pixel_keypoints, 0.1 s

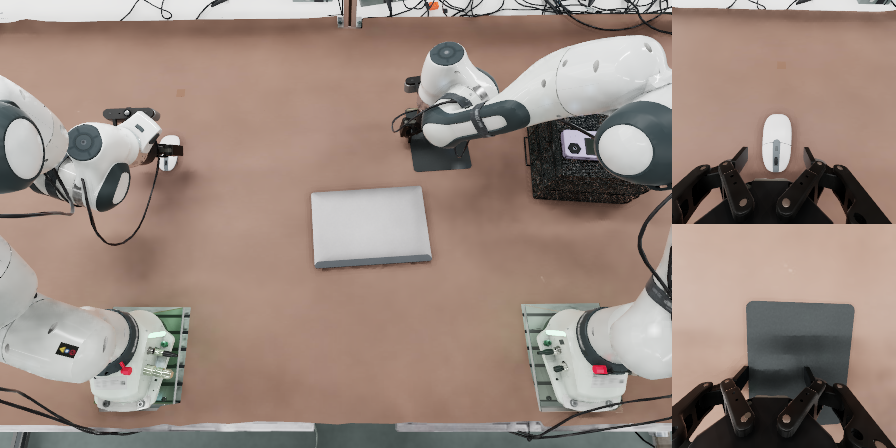R 257 -247 1160, 7 30 95, 99 -9 -5, 88. L -478 -197 1102, 0 -13 99, 100 -1 0, 88. Camera 1022, -1 -32 -95

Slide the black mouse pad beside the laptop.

R602342506577379505615374504 L307390500347393500309394500
